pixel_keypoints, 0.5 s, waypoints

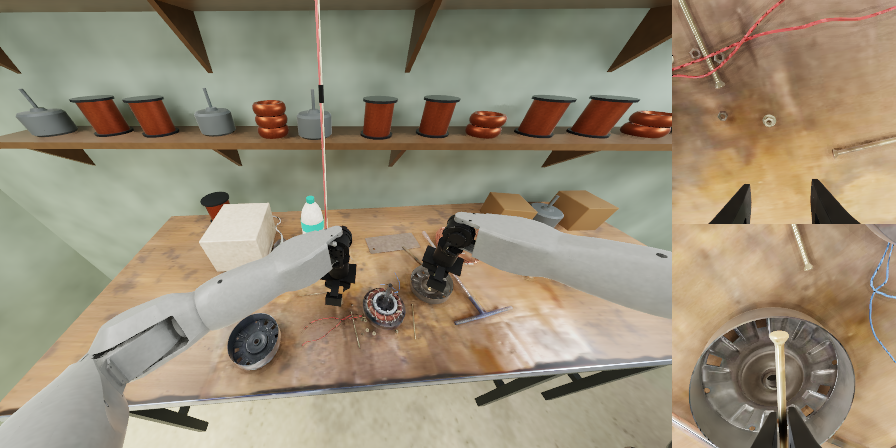R 313 168 642, 3 74 68, -85 -34 41, 6. L 9 208 650, 1 77 64, -99 -8 12, 29. Base. Camera 672, 0 -77 -64

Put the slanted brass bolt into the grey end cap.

R611550542601586539596582532 L507572525497604522515609518
